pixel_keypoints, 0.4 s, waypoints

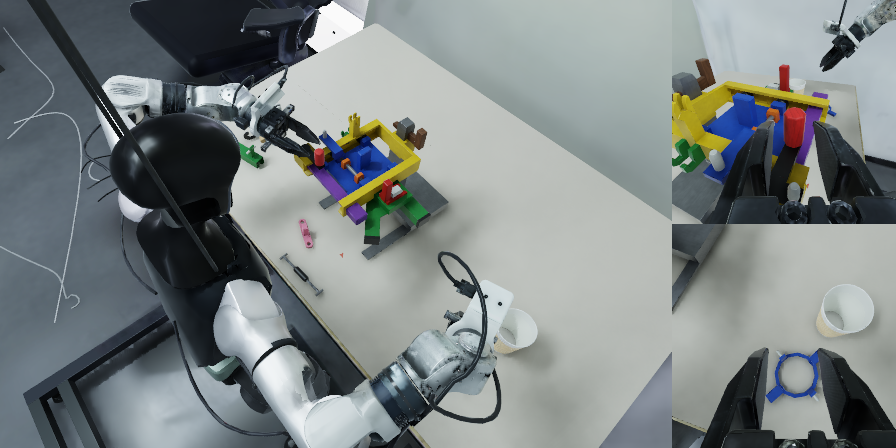R 215 160 664, 35 -7 93, 85 45 -29, 33. L -48 -138 744, 84 51 -16, -53 74 -42, 28. Camera 824, 0 -52 -85

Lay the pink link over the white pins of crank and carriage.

R628689500619638499648661501 L401290486462331512470295506
